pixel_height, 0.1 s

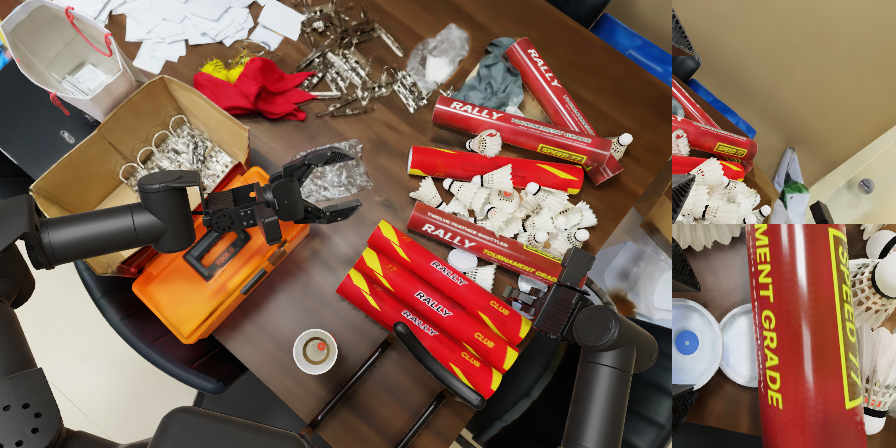R 425 1142 68, 6 99 15, 88 2 -47, 68. L 41 869 270, 96 9 26, 15 62 -77, 85. Camera 1169, 0 98 21, 100 0 0

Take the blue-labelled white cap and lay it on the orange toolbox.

R531301043501500500488 L359179301500500500501
